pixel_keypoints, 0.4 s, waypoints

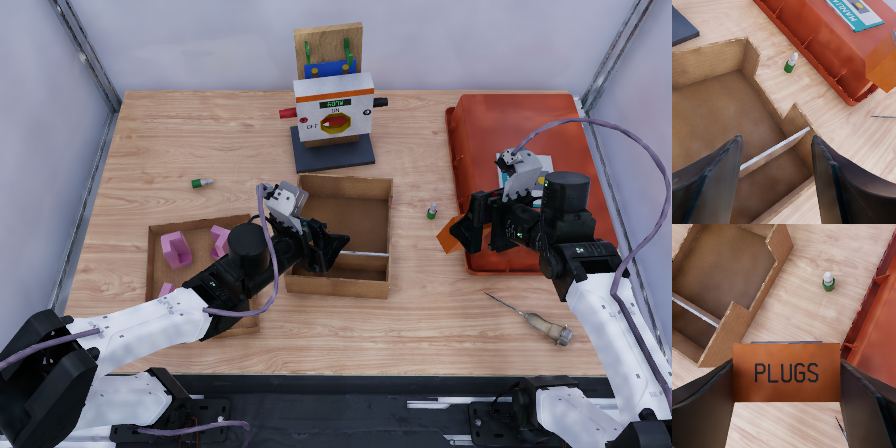R 235 -1 886, -48 -33 81, 88 -24 41, 70. L -8 13 890, 68 -54 50, 72 36 -59, 51. Camera 947, -1 -51 -86

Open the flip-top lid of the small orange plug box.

R669572484605524488628515472 L440585477512553483481515482
